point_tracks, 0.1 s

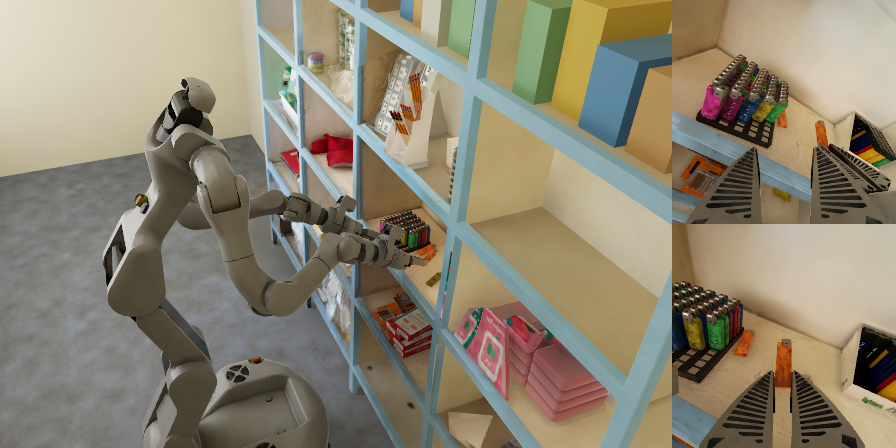R 279 122 1978, 71 16 68, 65 21 -73, 22. L 161 61 2020, 84 34 42, 46 -5 -89, 70. Base. Camera 1269, 0 -83 -56
0: (397.6, 256.7, 1.897)
1: (416.5, 259.7, 1.994)
2: (426.1, 262.9, 1.963)
10: (354.5, 230.1, 1.970)
11: (391.6, 242.0, 1.980)
12: (377.3, 242.6, 2.060)
base: (0.000, 0.000, 0.000)

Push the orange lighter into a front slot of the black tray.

0: (396.6, 258.4, 1.892)
1: (416.8, 260.8, 1.986)
2: (424.2, 262.7, 1.963)
10: (355.9, 229.9, 1.966)
11: (393.2, 242.0, 1.973)
12: (378.5, 243.6, 2.055)
